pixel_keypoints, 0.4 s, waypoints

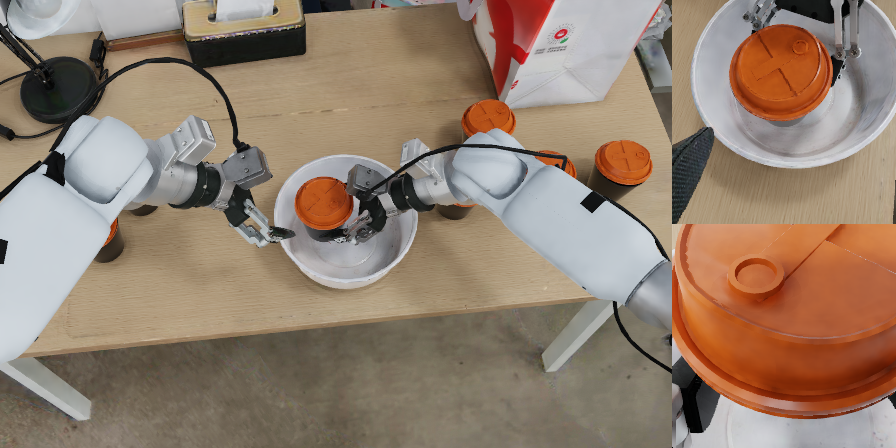R -16 -10 1043, -76 21 61, 12 -88 46, 68. L -76 -27 927, 61 14 78, 36 83 -42, 97. Camera 1004, 0 -45 -89

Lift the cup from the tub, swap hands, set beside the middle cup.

R554441434493520432489450431 L378424456451518451438407458
